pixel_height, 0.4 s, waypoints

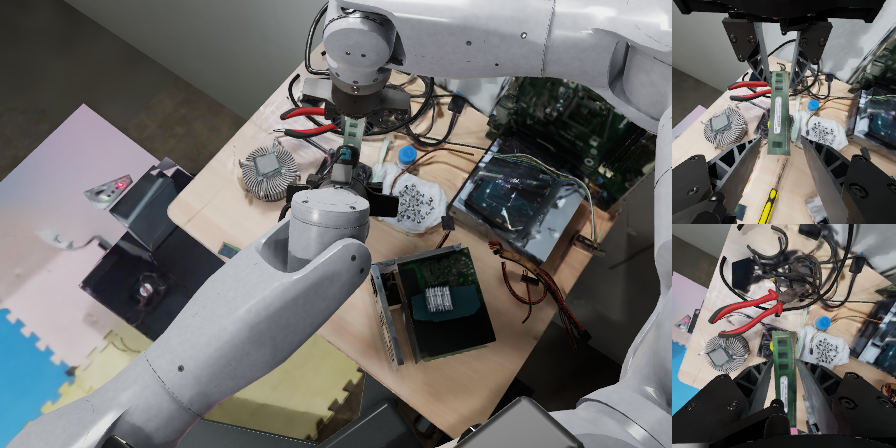R 26 747 424, 0 100 0, 99 0 -17, 26. L 16 749 332, 9 78 61, 99 -1 -13, 45. Camera 900, 0 94 35, 100 0 0

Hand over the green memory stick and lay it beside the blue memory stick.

R354129153500499501474 L347186149500500500498
